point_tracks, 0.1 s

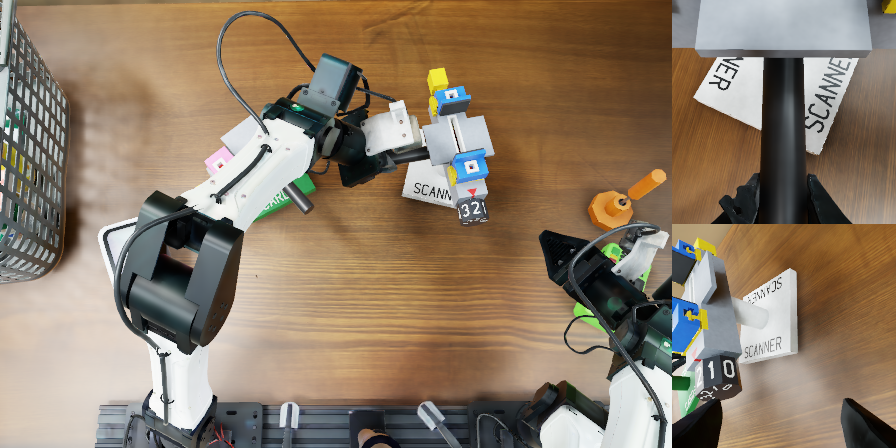R 315 34 802, -35 -58 73, 68 37 63, 62. L 81 -99 883, 64 12 76, 18 94 -30, 20. Camera 906, -1 -30 -95
0: (619.5, 306.2, 0.714)
1: (545.4, 237.2, 0.776)
2: (570.8, 257.5, 0.828)
10: (338.6, 142.6, 0.793)
11: (390.6, 171.9, 0.877)
12: (385.3, 148.7, 0.889)

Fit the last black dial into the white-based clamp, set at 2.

0: (637.8, 313.8, 0.698)
1: (565.9, 237.9, 0.757)
2: (591.2, 258.8, 0.810)
10: (341.0, 151.8, 0.788)
11: (392.5, 174.6, 0.875)
12: (386.3, 155.3, 0.885)
